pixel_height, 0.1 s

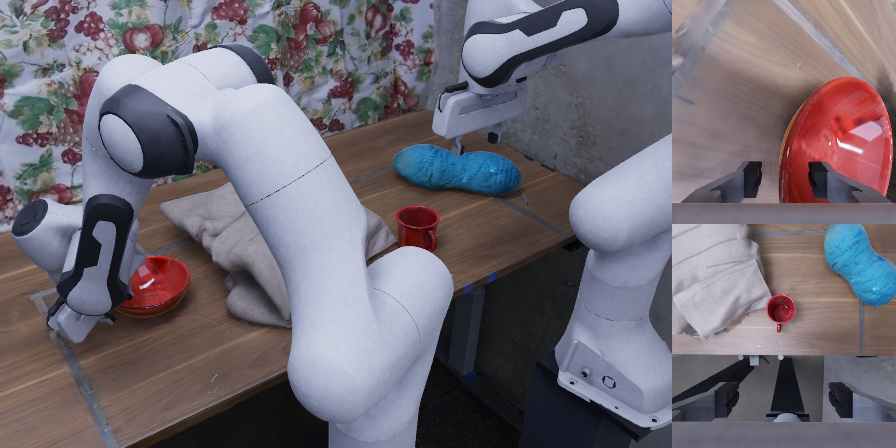R 259 555 1144, -1 100 -1, 82 1 57, 78. L -401 810 985, 23 91 35, 49 -42 76, 40. Camera 856, 0 54 84, 100 0 0

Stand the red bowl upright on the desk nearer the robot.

L119307043500500500498
